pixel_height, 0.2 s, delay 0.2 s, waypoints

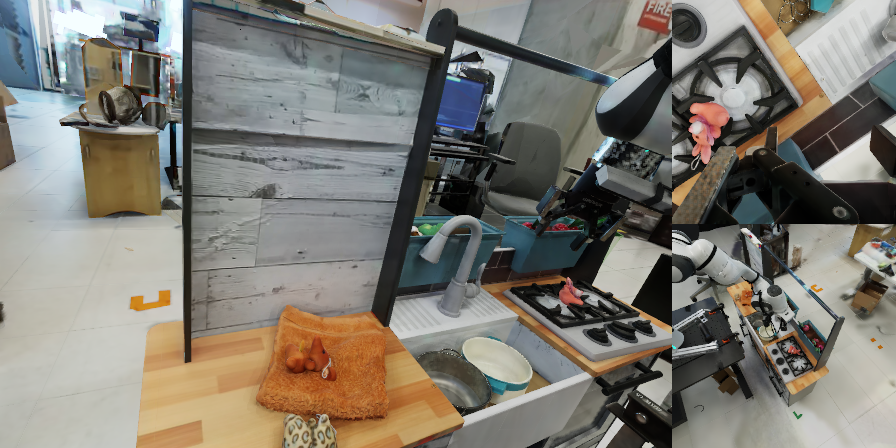R 501 210 624, -15 97 18, -96 -19 20, 75. Camera 497, 6 37 93, 99 -16 0

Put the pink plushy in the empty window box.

R577257258495513496499
